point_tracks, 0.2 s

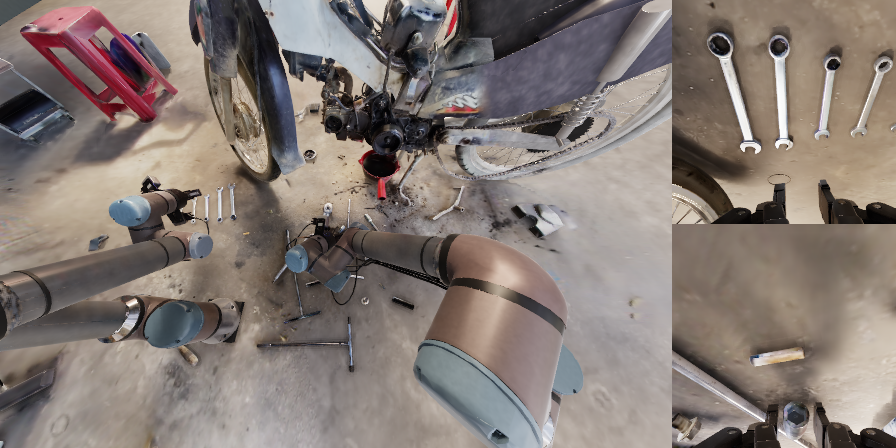R 16 31 826, 44 -25 86, -82 -49 28, 31. L -594 -129 786, -15 -32 94, -96 27 -6, 29. Camera 782, -6 -41 -91
0: (326.5, 240.0, 0.723)
1: (344.6, 234.0, 0.819)
2: (335.0, 228.2, 0.833)
10: (175.1, 198.9, 0.673)
11: (187.9, 194.7, 0.784)
12: (199.7, 191.7, 0.787)

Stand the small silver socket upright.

0: (326.6, 240.0, 0.723)
1: (341.7, 232.3, 0.824)
2: (337.8, 230.0, 0.829)
10: (175.1, 198.9, 0.673)
11: (187.9, 194.7, 0.784)
12: (199.8, 191.7, 0.787)
